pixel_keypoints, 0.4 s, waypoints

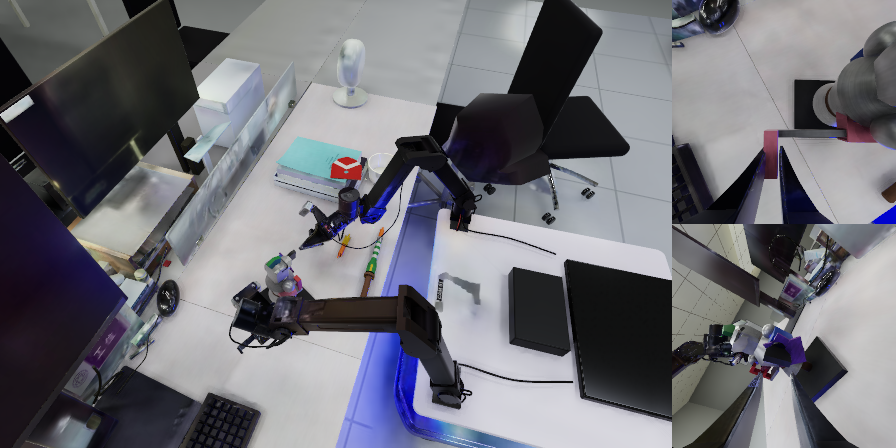R -89 65 1098, -73 54 -42, -34 24 91, 31. L -182 246 951, -35 21 91, 72 -56 41, 14. Camera 1023, 0 -62 -79

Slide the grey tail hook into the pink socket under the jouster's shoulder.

R500500500472531503467536496 L442643507436638504429645510
